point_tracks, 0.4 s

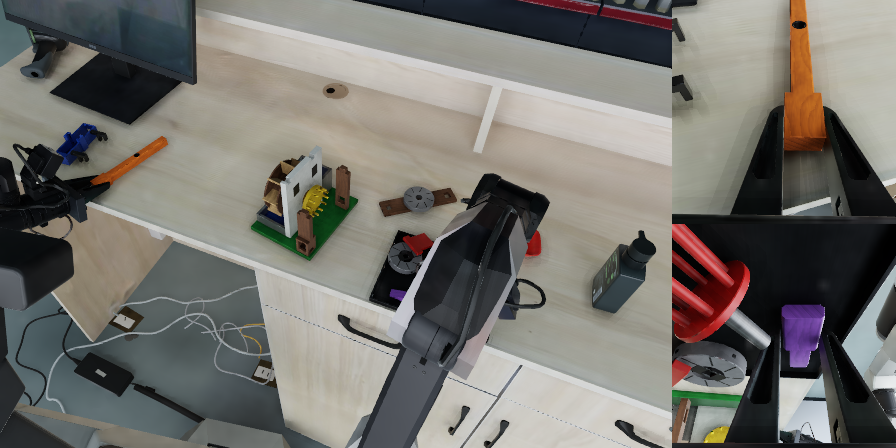R 140 116 790, -33 49 81, -31 75 -58, 21. L -441 -77 946, 59 -42 69, 79 48 -38, 22. Camera 704, 2 -63 -78
0: (467.2, 265.9, 0.693)
1: (428.5, 287.7, 0.802)
2: (423.0, 309.8, 0.778)
10: (35.9, 208.1, 0.862)
11: (107.0, 187.9, 0.938)
12: (93.2, 177.8, 0.954)

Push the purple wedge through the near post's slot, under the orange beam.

0: (465.7, 265.5, 0.694)
1: (426.5, 290.4, 0.799)
2: (422.5, 306.5, 0.782)
10: (35.9, 208.1, 0.862)
11: (105.0, 186.5, 0.940)
12: (95.1, 179.2, 0.951)
